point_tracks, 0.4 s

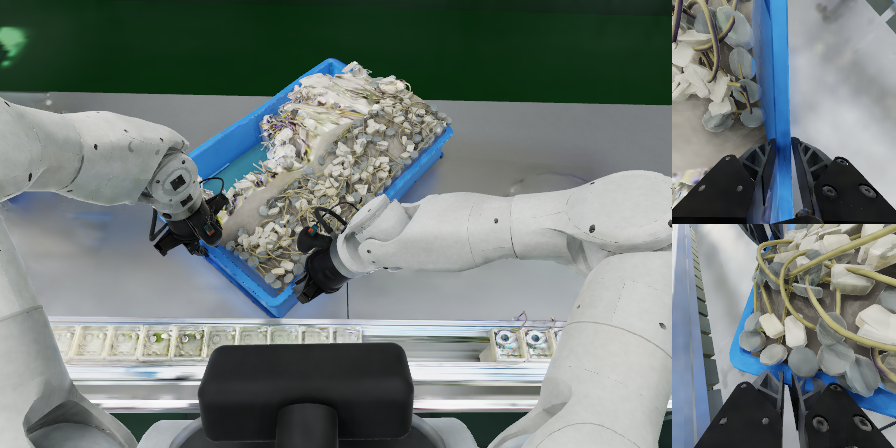R -72 127 846, -62 44 65, 43 -51 75, 0. L -246 45 868, 6 54 84, -69 63 -36, 16. Camera 850, 3 -55 -84
0: (337.2, 267.8, 0.768)
1: (295.0, 295.2, 0.839)
2: (300.2, 288.5, 0.854)
10: (187.3, 212.0, 0.767)
11: (200.6, 253.5, 0.861)
12: (215.3, 241.4, 0.874)

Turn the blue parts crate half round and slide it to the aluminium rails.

0: (319.9, 263.2, 0.764)
1: (277.8, 289.0, 0.836)
2: (283.4, 282.5, 0.851)
10: (167.6, 211.2, 0.772)
11: (180.7, 253.0, 0.864)
12: (194.9, 242.2, 0.877)
